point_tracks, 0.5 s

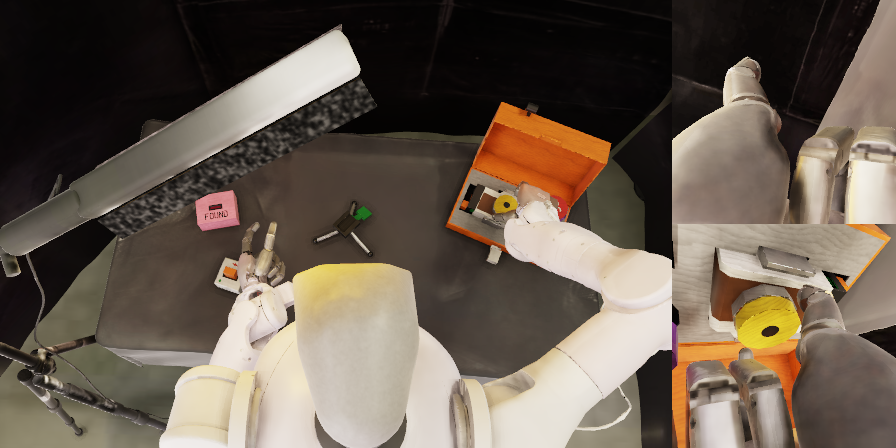R 419 -38 1284, -15 21 97, -71 66 -25, 70, tips -48 -63 200, -45 -145 198, -18 -80 97, 2 -80 89, 20 -86 80. L -147 13 1207, 48 -85 24, -46 0 89, 93, tips -55 53 197, -54 164 195, -16 78 99, 5 79 94, 23 83 83. Camera 1272, -1 -34 -94
0: (533.4, 195.6, 1.168)
1: (519.9, 196.2, 1.295)
2: (496.6, 220.6, 1.273)
3: (-0.048, -0.063, 0.200)
4: (-0.045, -0.145, 0.198)
5: (-0.018, -0.080, 0.097)
6: (0.002, -0.080, 0.089)
7: (0.020, -0.086, 0.080)
10: (244.2, 275.4, 1.178)
11: (263.2, 229.3, 1.257)
12: (280.4, 230.1, 1.157)
13: (-0.055, 0.053, 0.197)
14: (-0.054, 0.164, 0.195)
15: (-0.016, 0.078, 0.099)
16: (0.005, 0.079, 0.094)
17: (0.023, 0.083, 0.083)

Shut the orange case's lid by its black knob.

0: (525.7, 174.2, 1.118)
1: (520.6, 169.6, 1.240)
2: (505.6, 204.7, 1.231)
10: (244.2, 275.3, 1.178)
11: (263.1, 229.3, 1.258)
12: (280.5, 230.0, 1.156)
14: (-0.054, 0.163, 0.195)
